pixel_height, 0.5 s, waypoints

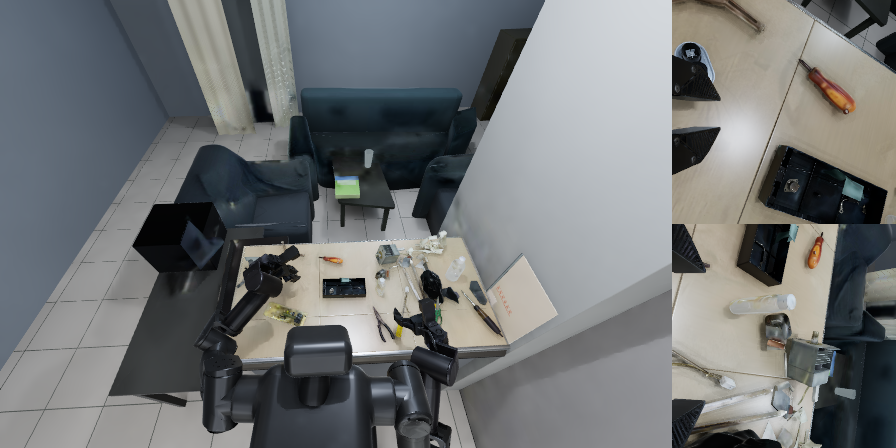R 282 1085 459, -21 58 78, 96 -1 27, 103. L -193 1105 610, 38 88 29, 44 11 -89, 24. Camera 1208, -1 77 64, 100 1 0

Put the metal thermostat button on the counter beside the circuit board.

L319278091479555537499
